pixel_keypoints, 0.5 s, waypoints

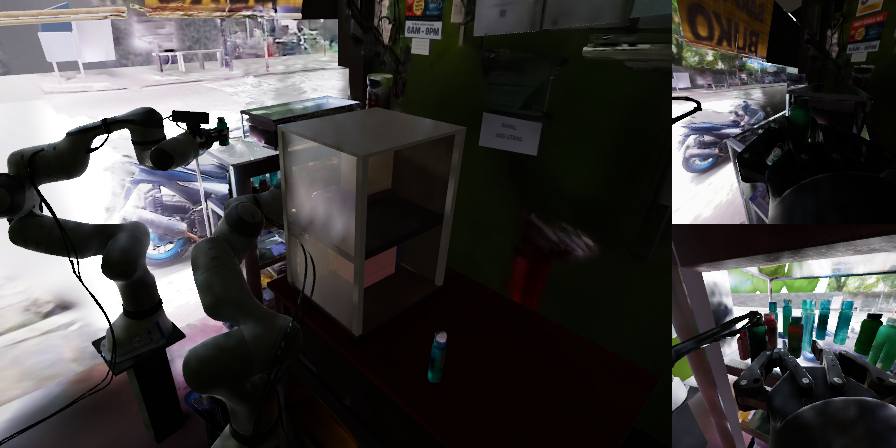R -236 -125 1580, -86 -24 45, 51 -40 76, 47. L -410 -336 1447, 27 -45 85, 96 13 -24, 37. Camera 677, 0 -89 -46

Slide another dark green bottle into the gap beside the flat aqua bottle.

R453458517423454514435444519 L368374500389360503385361497
